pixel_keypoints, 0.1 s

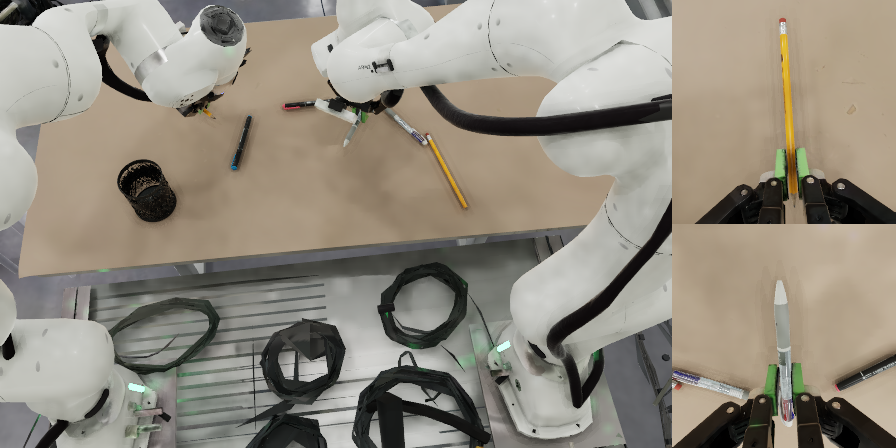R 49 -223 1169, 2 45 89, -91 -37 20, 10. L -275 -243 1186, -31 16 94, 65 -68 33, 6. Camera 1001, -2 -45 -89

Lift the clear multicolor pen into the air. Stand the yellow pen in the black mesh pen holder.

R526273495530336496520332495 L371287494369317494362326495
